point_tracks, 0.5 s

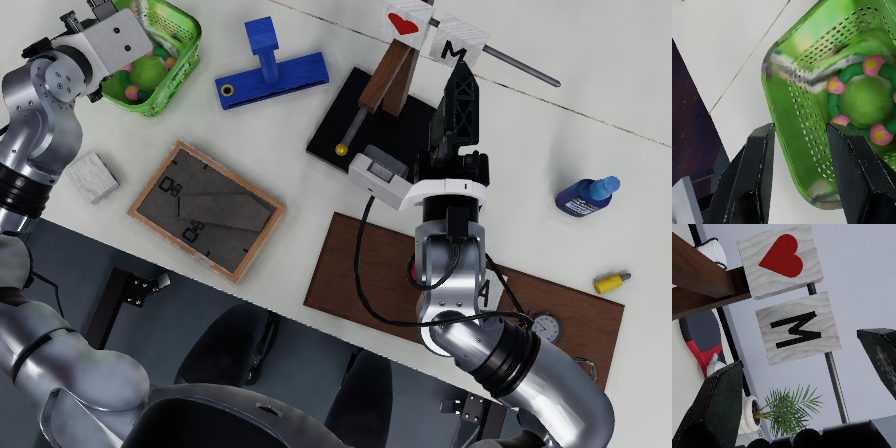R 107 -122 583, 5 -98 20, 0 -20 -98, 74. L -273 -222 760, 9 -54 83, 42 78 46, 29. Camera 833, 0 -19 -98
0: (450.3, 219.2, 0.559)
1: (444.1, 110.8, 0.629)
2: (462.9, 69.4, 0.537)
10: (62.8, 73.5, 0.660)
11: (119.8, 57.1, 0.771)
12: (95.9, 19.8, 0.749)

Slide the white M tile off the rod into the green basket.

0: (450.3, 218.1, 0.558)
1: (445.2, 108.4, 0.627)
2: (463.7, 67.7, 0.534)
10: (63.0, 73.5, 0.660)
11: (120.3, 57.5, 0.772)
12: (95.8, 19.4, 0.749)
